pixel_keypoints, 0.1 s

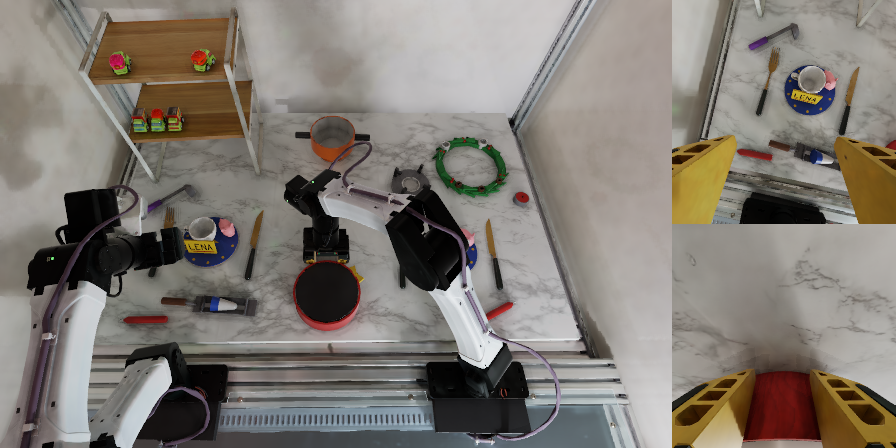R -22 88 906, 0 64 77, 100 -2 2, 50. L -360 44 724, -11 -4 99, 98 -16 10, 89. Camera 850, 1 -50 -86

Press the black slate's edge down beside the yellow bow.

R491507498478555498504554498 L286545500345527500283541500
